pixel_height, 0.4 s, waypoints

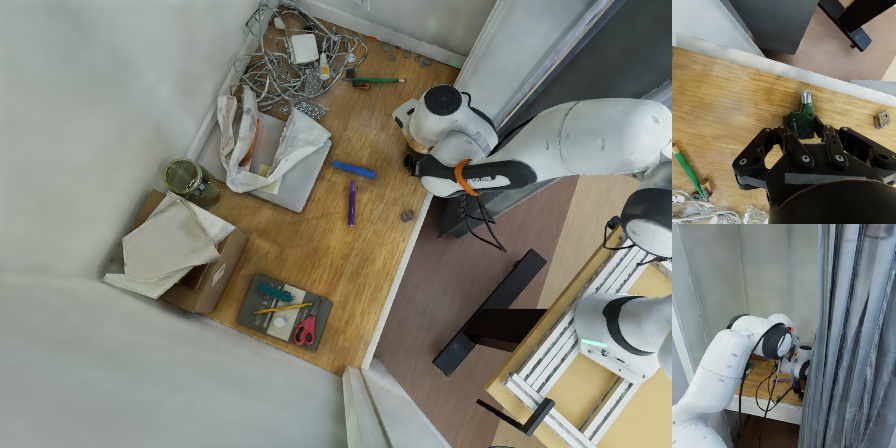R 207 1092 389, 0 100 0, -13 0 -99, 48. Camera 1102, 0 98 20, 100 0 0

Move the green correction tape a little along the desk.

R413162010500500500521
